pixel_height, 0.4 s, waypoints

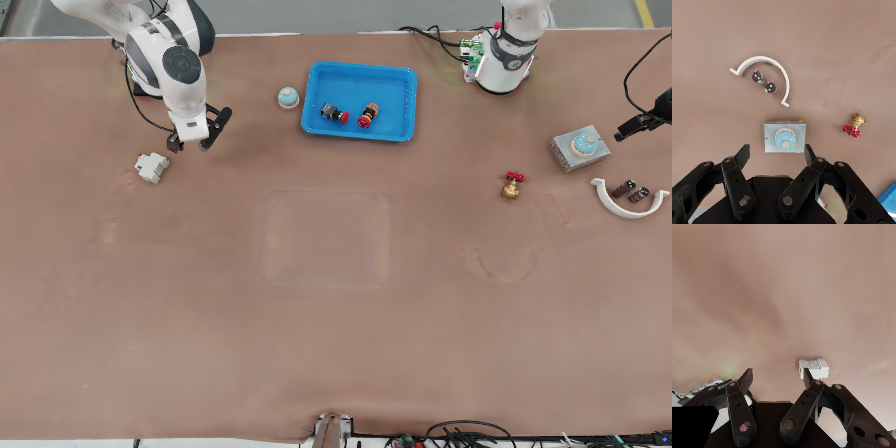R -415 921 587, -34 93 15, -42 -1 -91, 77. L 712 857 544, -3 100 8, -94 0 -35, 83. Camera 1039, -2 94 34, 100 2 0

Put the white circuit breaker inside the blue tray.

R136152101502496503503 L632133181500500500501
